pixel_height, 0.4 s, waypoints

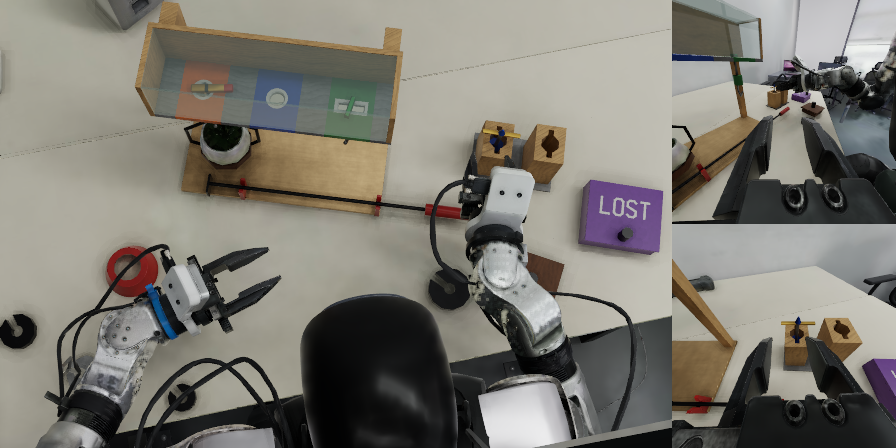R 189 981 351, 7 33 94, 100 3 -9, 35. L -80 937 209, 89 0 45, 45 -1 -89, 29. Camera 1085, 0 96 27, 100 0 0

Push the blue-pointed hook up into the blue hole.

R496167098497511497501 L266268149500500500501
